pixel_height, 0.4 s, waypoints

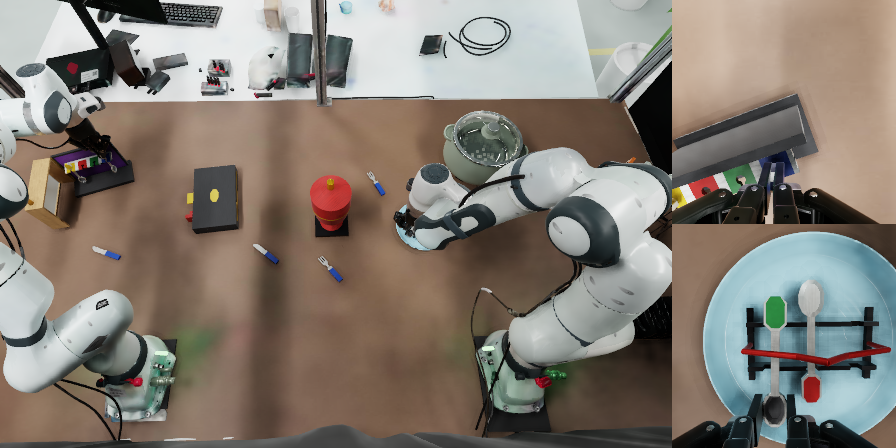R 246 1171 535, 1 100 0, 94 -1 -34, 22. L -783 1071 778, -2 100 -2, 100 2 0, 6. Camera 1208, 0 90 44, 100 0 0

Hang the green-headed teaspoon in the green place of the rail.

R408249052500499501478 L102153137501569500495
